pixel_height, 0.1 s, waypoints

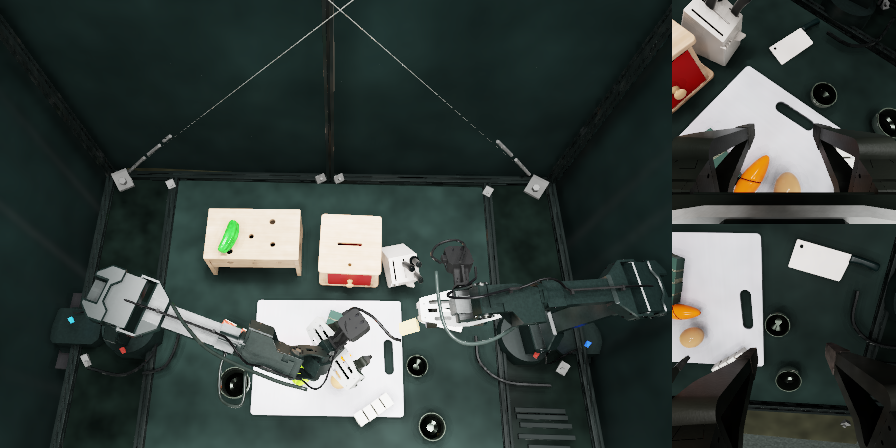R 219 1062 277, -10 99 14, 99 9 6, 55. L 49 1152 235, 61 74 29, 55 -12 -83, 55. Camera 1300, 0 91 41, 100 0 0

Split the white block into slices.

R450321245488509493500 L367372137499498505500
